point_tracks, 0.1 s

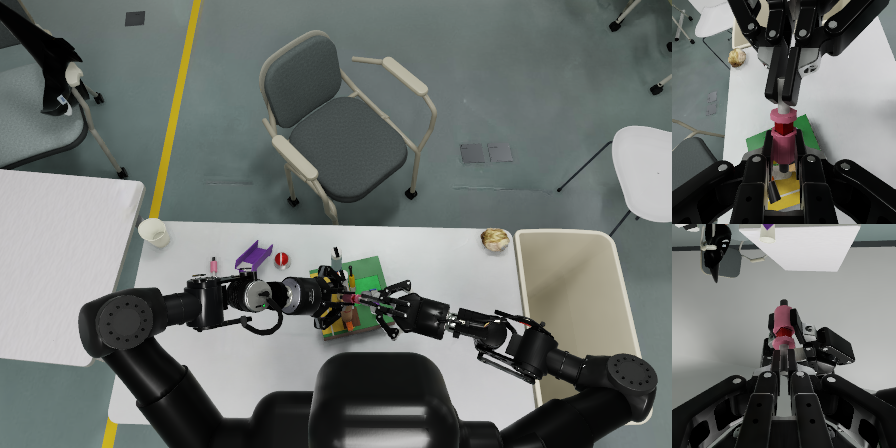R 65 163 1001, -94 -22 27, -31 89 -33, 9. L 27 163 1033, 70 14 70, -8 99 -12, 20. Camera 1372, 0 -41 -91
0: (421.9, 315.9, 0.968)
1: (368.4, 293.9, 1.006)
2: (364.5, 306.7, 0.996)
10: (307.8, 296.6, 0.949)
11: (347.7, 307.4, 1.030)
12: (349.1, 289.1, 1.035)

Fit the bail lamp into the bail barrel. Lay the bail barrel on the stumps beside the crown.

0: (419.0, 315.5, 0.973)
1: (365.4, 295.5, 1.010)
2: (362.6, 304.3, 1.003)
10: (307.6, 296.5, 0.949)
11: (348.1, 302.8, 1.031)
12: (348.8, 293.6, 1.034)
